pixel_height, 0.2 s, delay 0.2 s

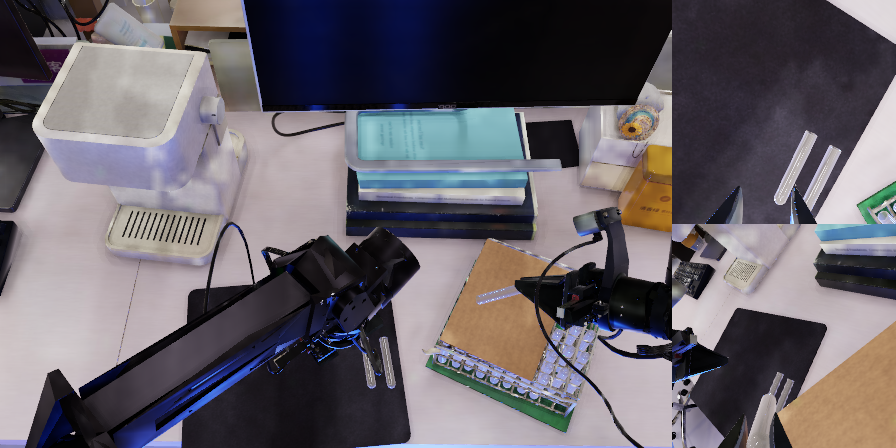R 195 671 347, -78 43 45, 62 60 50, 10. L -25 760 334, -4 96 29, 84 -12 53, 22. Camera 866, -3 84 55, 100 4 0

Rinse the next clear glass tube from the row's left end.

R575283189503483478494 L354345083500515499499
